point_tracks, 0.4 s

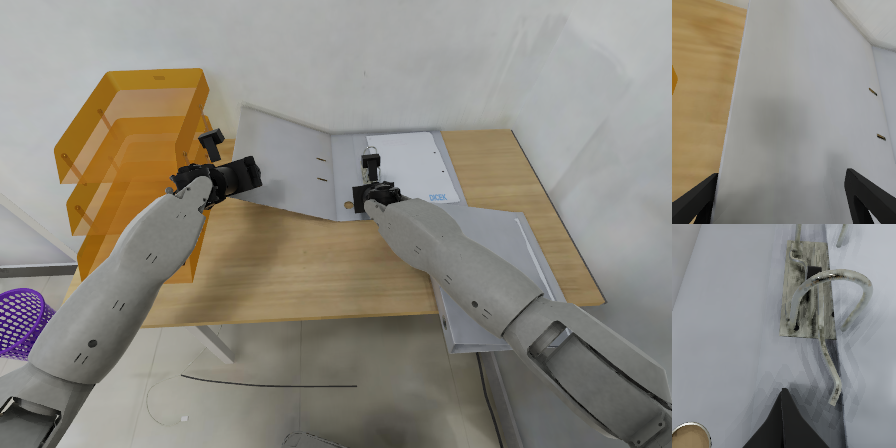R 86 -79 892, -8 -18 98, 99 -12 6, 0. L -219 -112 779, 12 -24 96, 95 -25 -18, 77. Base. Head 16 55. Camera 694, -1 -59 -81
0: (377.0, 199.4, 0.775)
1: (364.5, 194.9, 0.892)
2: (371.8, 194.0, 0.893)
10: (219.1, 182.4, 0.664)
11: (261.4, 170.8, 0.771)
12: (224.2, 182.1, 0.788)
base: (0.000, 0.000, 0.000)
head: (0.274, 0.955)

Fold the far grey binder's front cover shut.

0: (374.8, 202.0, 0.771)
1: (362.9, 197.0, 0.889)
2: (370.3, 196.3, 0.890)
10: (229.2, 169.1, 0.622)
11: (272.8, 153.1, 0.722)
12: (233.7, 164.4, 0.744)
base: (0.000, 0.000, 0.001)
